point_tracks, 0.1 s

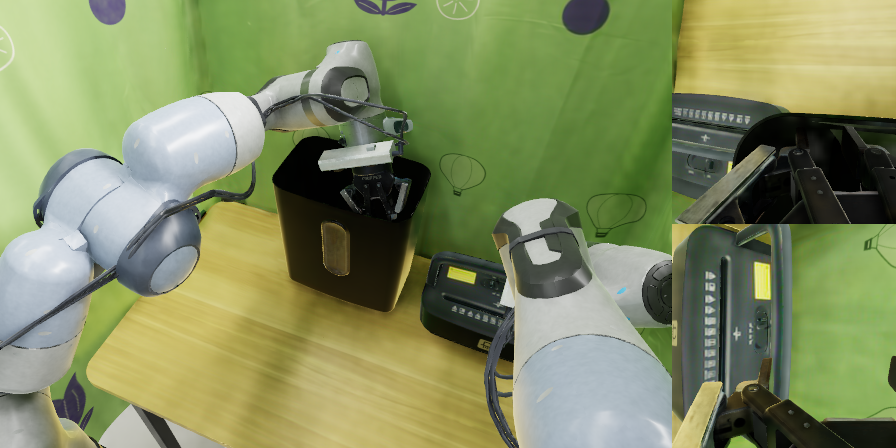R 342 62 876, -4 -3 100, 25 -97 -2, 84. L 93 5 987, 22 93 30, -90 8 42, 31. Camera 1001, 0 -69 -72
0: (567.3, 268.0, 0.756)
1: (525.5, 288.7, 0.877)
2: (540.9, 230.8, 0.874)
10: (371.7, 167.6, 0.951)
11: (371.4, 227.7, 0.997)
12: (396.1, 225.8, 0.976)

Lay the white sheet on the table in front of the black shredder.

0: (566.3, 276.9, 0.755)
1: (525.2, 298.4, 0.875)
2: (540.4, 240.4, 0.875)
10: (371.8, 168.2, 0.950)
11: (371.0, 228.5, 0.996)
12: (396.2, 226.6, 0.974)
